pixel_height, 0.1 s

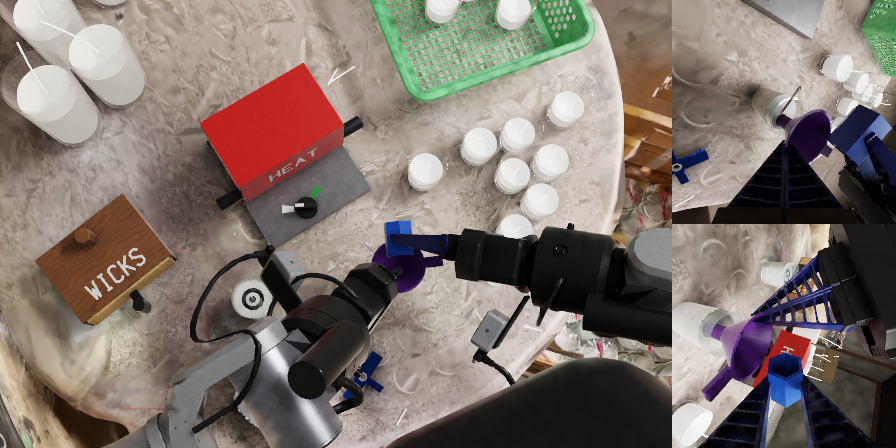R 78 905 164, -90 41 17, -43 -89 -13, 30. L 58 943 116, 36 81 46, 48 -58 66, 2. Camera 1044, 0 98 20, 100 0 0

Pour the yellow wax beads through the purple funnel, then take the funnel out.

R403243140512500501493 L384285101500500500498
